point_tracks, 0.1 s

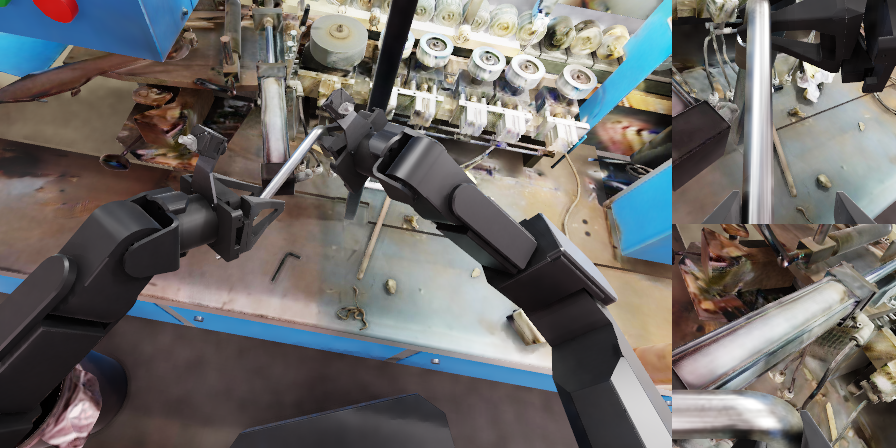R -17 -131 539, -68 -39 62, 59 -79 14, 15. L -92 -31 472, 64 -27 72, 74 47 -48, 41. Camera 766, 9 -44 -89
0: (385.5, 159.3, 0.464)
1: (317.6, 145.7, 0.537)
2: (331.5, 128.1, 0.542)
10: (178.4, 225.6, 0.386)
11: (281.4, 211.1, 0.457)
12: (251.2, 190.6, 0.487)

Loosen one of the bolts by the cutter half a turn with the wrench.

0: (386.6, 158.3, 0.461)
1: (320.7, 140.3, 0.533)
2: (328.7, 130.1, 0.536)
10: (169.9, 222.8, 0.396)
11: (275.6, 208.6, 0.458)
12: (248.2, 191.8, 0.494)
